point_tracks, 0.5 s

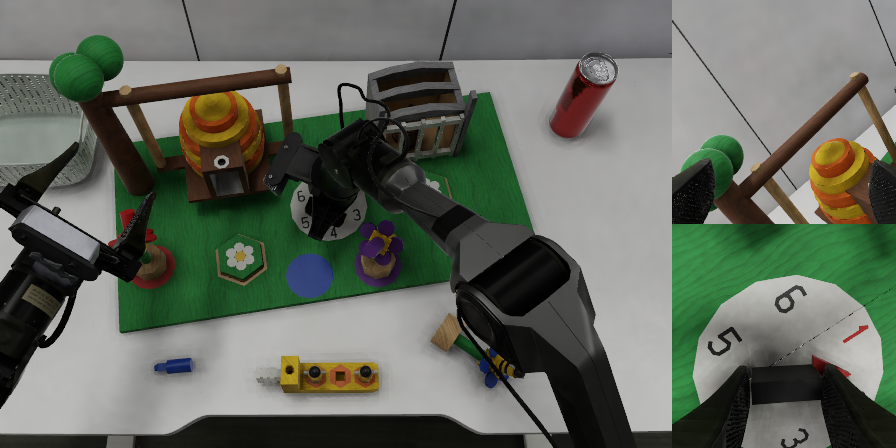R -13 -31 954, -15 24 96, 37 -89 28, 37. L -234 -46 678, 36 -80 48, 77 55 33, 81. Camera 889, 0 -41 -91
0: (340.2, 177.8, 0.839)
1: (319.7, 220.5, 0.946)
2: (334.4, 185.6, 0.962)
10: (42.0, 277.3, 0.621)
11: (151.1, 206.7, 0.695)
12: (64.8, 151.0, 0.662)

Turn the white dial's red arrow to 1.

0: (332.3, 178.1, 0.837)
1: (332.3, 219.4, 0.947)
2: (327.5, 188.4, 0.958)
10: (42.0, 277.3, 0.621)
11: (151.6, 206.9, 0.695)
12: (64.4, 150.7, 0.661)
